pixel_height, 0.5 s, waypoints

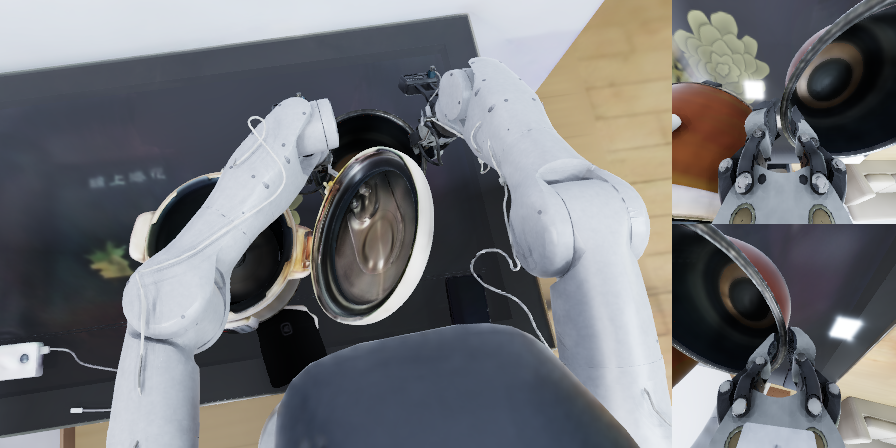R 176 891 419, -20 98 7, 95 18 25, 15. L -44 887 367, 2 99 14, 97 -6 25, 14. Camera 1027, 0 96 27, 100 0 0

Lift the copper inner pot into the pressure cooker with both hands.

R376097299505510501485 L246112304504510502486
